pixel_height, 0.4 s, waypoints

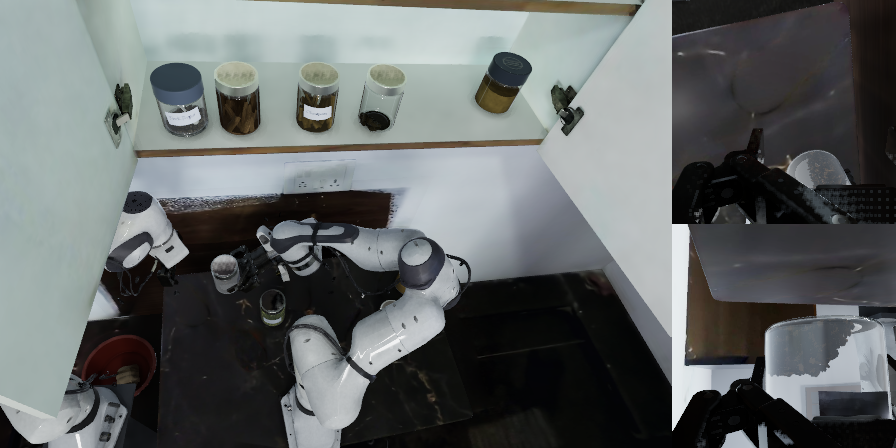R -209 1167 585, -81 47 -34, 38 0 -92, 80. L -331 1070 563, 5 100 7, -2 -7 100, 88. Camera 1277, 10 81 58, 99 -12 0

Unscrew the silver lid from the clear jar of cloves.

R217286066500499500480 L196272179495526505500
